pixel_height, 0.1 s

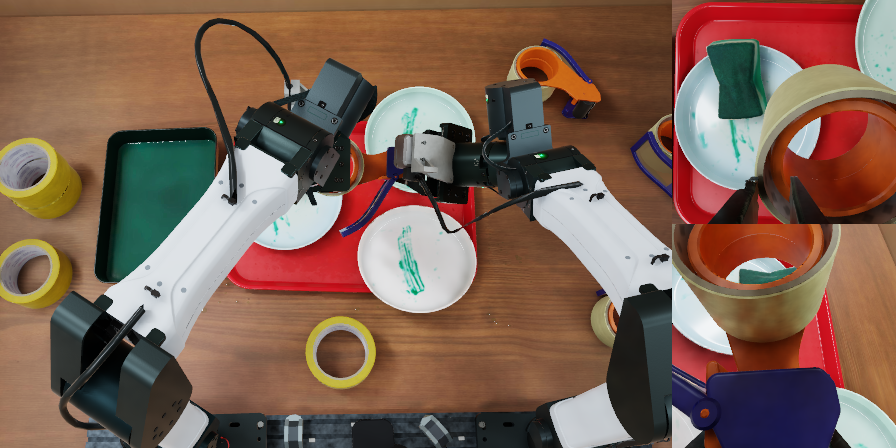R 84 731 341, -76 59 28, 7 -35 93, 40. L -47 694 322, -4 93 37, 100 5 0, 16. Camera 890, -1 94 33, 100 2 0

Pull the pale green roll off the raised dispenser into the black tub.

R403165159500500500460 L306166188499500501500
